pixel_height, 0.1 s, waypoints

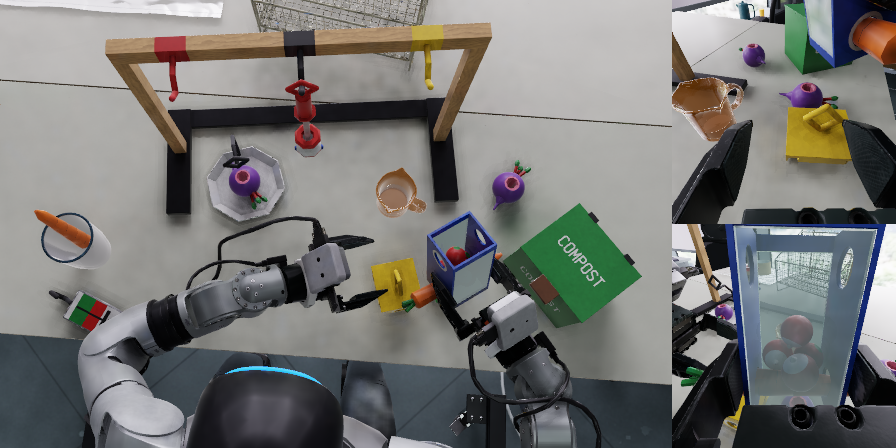R 154 776 141, -50 13 86, 86 3 50, 60. L 50 844 153, 92 30 25, 26 -1 -97, 65. Camera 927, 0 97 25, 100 0 0

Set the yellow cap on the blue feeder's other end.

R459268150500500500459 L373278075499504501499
